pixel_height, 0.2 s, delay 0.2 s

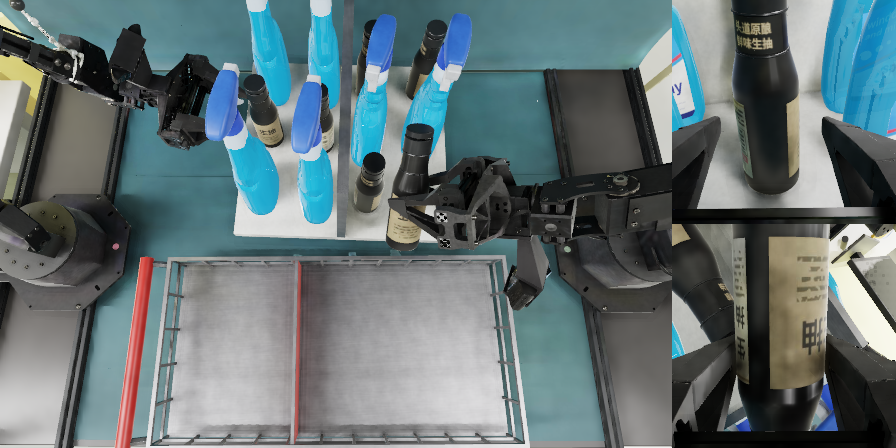R 90 450 166, -82 53 23, -54 -54 -65, 41. L -169 558 354, 98 1 -21, -21 3 -98, 58. Camera 688, 0 96 28, 100 0 0

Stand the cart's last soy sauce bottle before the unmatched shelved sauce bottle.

R426181214526475502459 L234111130500500500501
